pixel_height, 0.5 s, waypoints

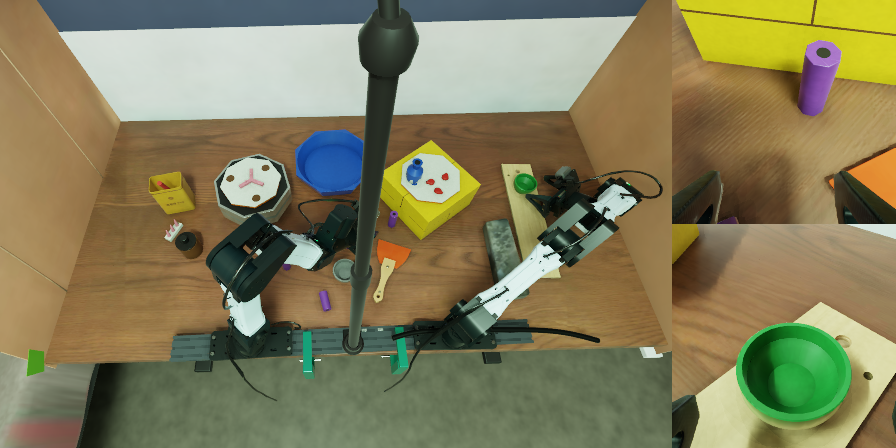R 595 937 617, -61 43 67, 74 1 67, 91. L 81 932 485, 58 59 56, 70 0 -72, 55. Camera 992, 0 88 47, 100 0 0

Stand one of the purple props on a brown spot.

R539189055500500500501 L380222077504502494501
